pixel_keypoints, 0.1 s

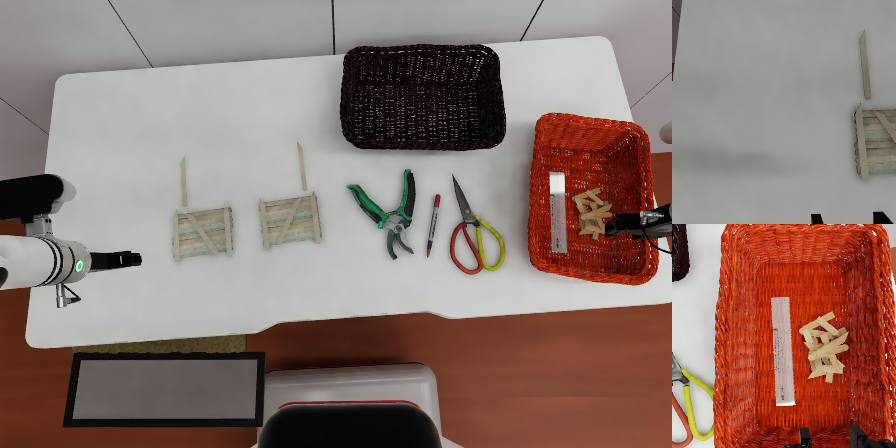R 446 13 710, 3 20 98, 99 9 -5, 35. L -352 62 746, -1 8 100, 99 -14 2, 44. Camera 853, -2 -28 -96

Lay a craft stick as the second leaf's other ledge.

done
